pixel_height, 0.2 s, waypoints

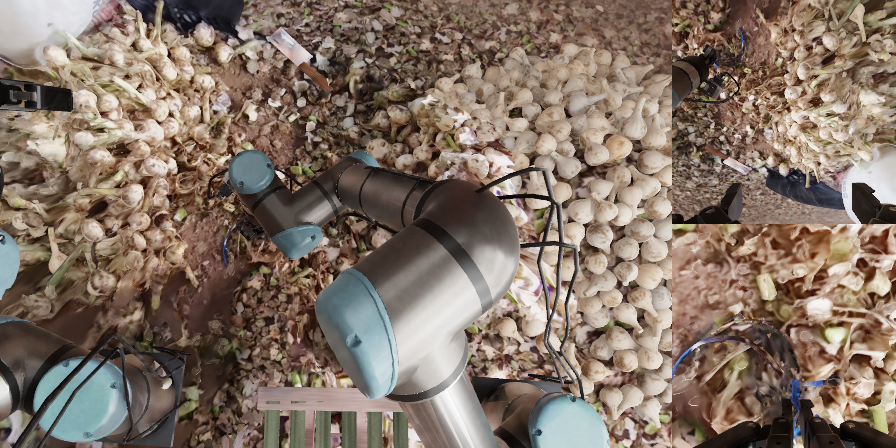R -142 1099 344, -1 100 0, 67 0 74, 10. L -388 595 359, 5 89 46, -100 1 9, 88. Camera 1162, 0 95 30, 100 0 0

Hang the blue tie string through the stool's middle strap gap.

R268219122500500500491
